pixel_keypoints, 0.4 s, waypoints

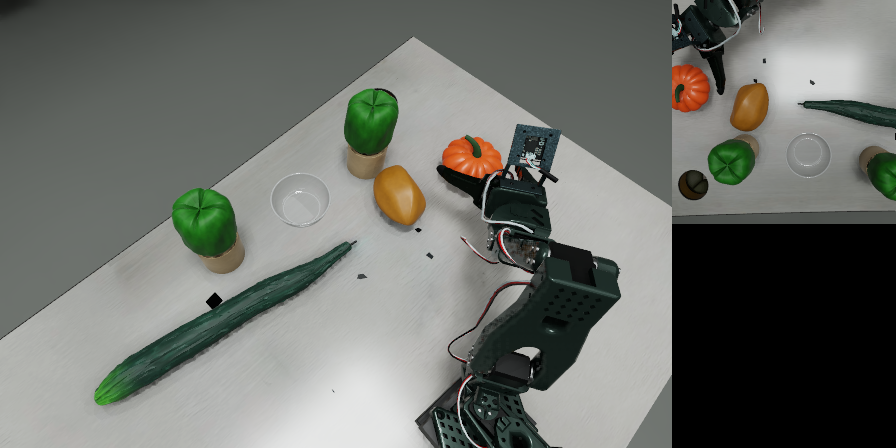R 227 -76 576, 26 -64 72, 96 23 -14, 99. Camera 553, 2 -45 -89

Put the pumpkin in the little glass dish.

R657498602616411589695434593
